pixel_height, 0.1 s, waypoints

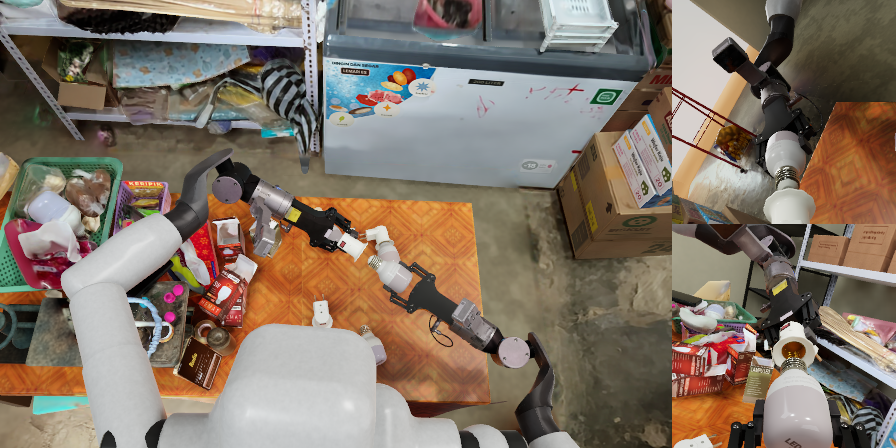R 128 1019 368, -82 -7 57, 57 -23 79, 50. L 24 998 443, 87 35 -35, -48 75 -46, 33. Camera 1240, 0 90 43, 100 0 0

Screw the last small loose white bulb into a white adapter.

R384269225501500499495 L346240242500500500467
